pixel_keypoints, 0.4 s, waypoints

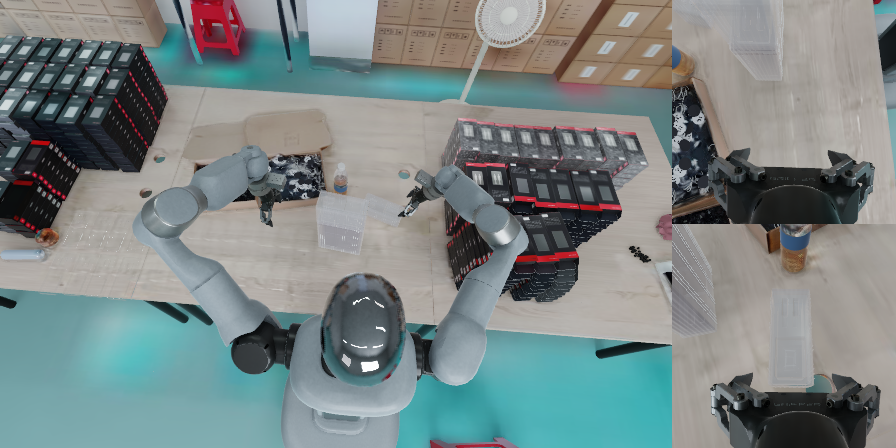R 278 -73 1480, -39 26 88, 43 -80 43, 101. L -218 -34 1301, 12 48 87, -22 87 -45, 102. Camera 1395, 1 -47 -88

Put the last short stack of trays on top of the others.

R569471561548501556559466557 L432460500436506502446468498
